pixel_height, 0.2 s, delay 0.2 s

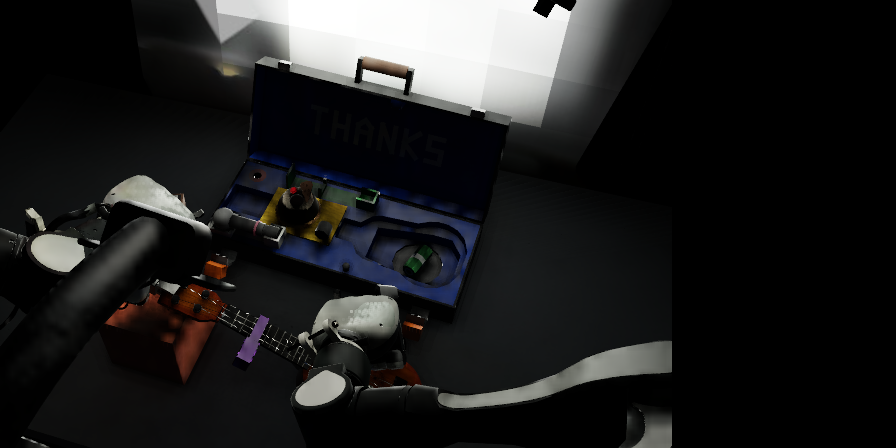R 18 891 489, -42 89 16, 31 -2 95, 81, tips -45 -126 68, -44 -17 76, -30 -74 2, -42 -74 -12, -52 -71 -29. L -222 807 583, -5 100 1, 40 1 92, 20, tips 12 -92 76, 12 -45 78, 18 -73 14, 36 -72 6, 55 -70 -2. Camera 938, 0 77 64, 100 0 0

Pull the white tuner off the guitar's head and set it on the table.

R352384046499501499484 L135269137502498501484t500500500
